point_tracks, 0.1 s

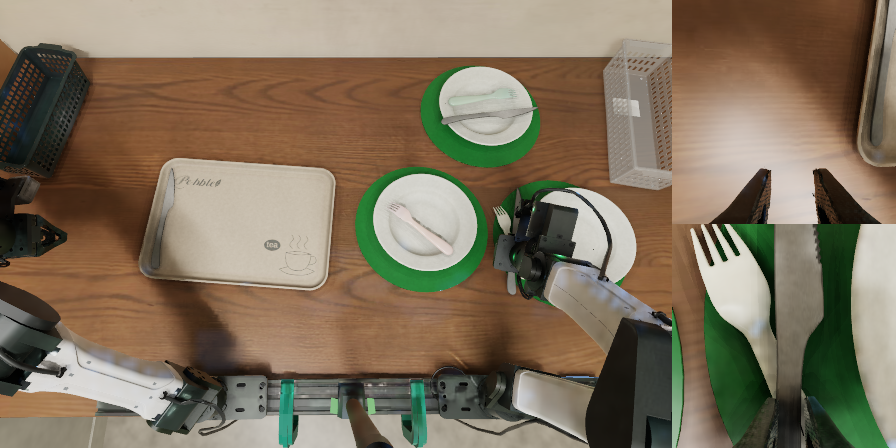R 363 51 793, 22 -8 97, 97 16 -20, 14. L -497 24 691, 23 5 97, 97 -8 -23, 23. Camera 785, 1 -33 -95
0: (530.8, 259.2, 0.676)
1: (506.1, 247.6, 0.797)
2: (524.1, 250.5, 0.790)
10: (-21.7, 236.6, 0.574)
11: (64.4, 236.9, 0.686)
12: (44.6, 238.8, 0.696)

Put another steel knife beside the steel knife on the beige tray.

0: (530.2, 258.8, 0.675)
1: (506.2, 247.5, 0.795)
2: (520.5, 249.7, 0.790)
10: (-21.9, 236.5, 0.574)
11: (64.1, 236.8, 0.686)
12: (44.7, 238.6, 0.695)
